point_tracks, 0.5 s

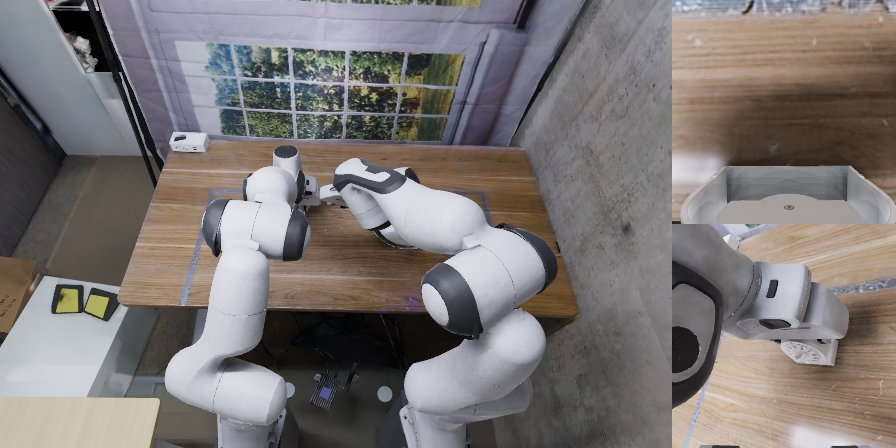R 6 -60 1183, -63 15 76, 77 17 61, 35. L -152 -57 1425, -1 56 83, 100 2 1, 77. Camera 1217, 1 -56 -83
0: (366.5, 195.3, 1.092)
1: (330.9, 201.7, 1.167)
2: (345.3, 205.5, 1.200)
10: (290.2, 186.1, 1.326)
11: (306.6, 208.0, 1.426)
12: (279.2, 207.4, 1.425)

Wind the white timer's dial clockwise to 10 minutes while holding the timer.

0: (366.5, 195.3, 1.092)
1: (330.8, 201.7, 1.166)
2: (345.4, 205.5, 1.200)
10: (288.6, 171.5, 1.265)
11: (306.2, 195.4, 1.365)
12: (277.1, 194.9, 1.365)
